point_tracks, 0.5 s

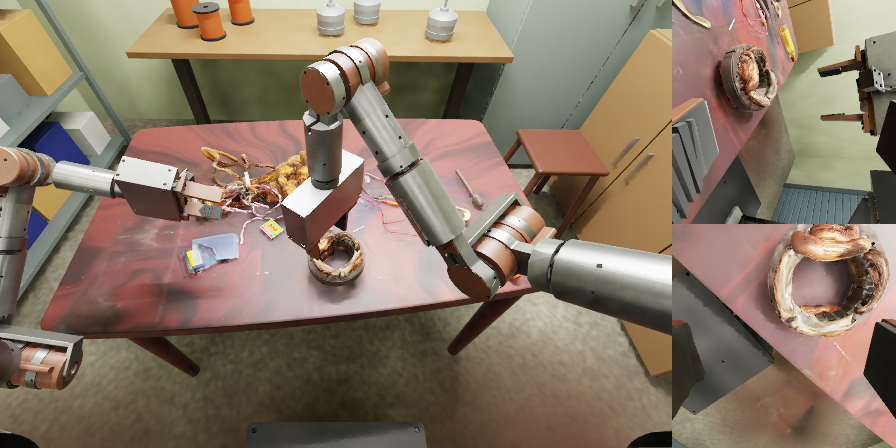R -16 24 580, 0 61 79, 60 -63 49, 72. L -231 -37 606, 95 19 26, 31 -36 -88, 72. Base. Head 0 52. Camera 659, 0 -61 -79
0: (325.5, 191.5, 0.485)
1: (310.8, 254.3, 0.558)
2: (341.9, 221.2, 0.603)
10: (144.4, 190.8, 0.575)
11: (213.7, 193.7, 0.566)
12: (214.8, 213.8, 0.647)
base: (0.000, 0.000, 0.000)
head: (0.000, 0.906)

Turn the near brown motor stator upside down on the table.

0: (325.5, 191.4, 0.485)
1: (310.8, 254.2, 0.558)
2: (342.0, 221.1, 0.603)
10: (144.4, 190.9, 0.575)
11: (213.7, 193.8, 0.566)
12: (214.8, 213.9, 0.647)
base: (0.024, 0.007, -0.005)
